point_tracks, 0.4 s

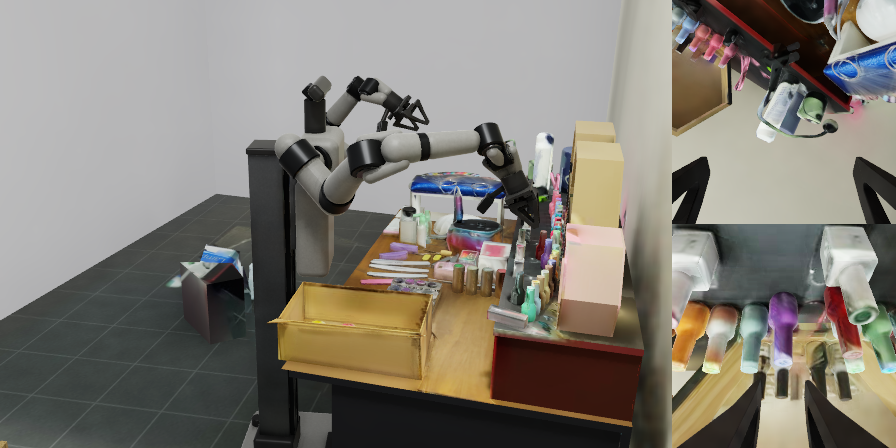R 483 -5 1767, 47 87 15, 31 -32 89, 27. L 260 -307 2243, 79 59 14, -24 8 97, 90. Base. Camera 890, 0 -94 -34
0: (513.2, 178.5, 1.749)
1: (534.1, 225.0, 1.746)
2: (535.3, 218.8, 1.788)
10: (389.9, 100.4, 2.226)
11: (414.2, 128.2, 2.296)
12: (426.6, 120.6, 2.190)
base: (0.000, 0.000, 0.000)

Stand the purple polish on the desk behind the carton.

0: (515.7, 183.8, 1.748)
1: (536.5, 230.4, 1.745)
2: (537.9, 224.0, 1.787)
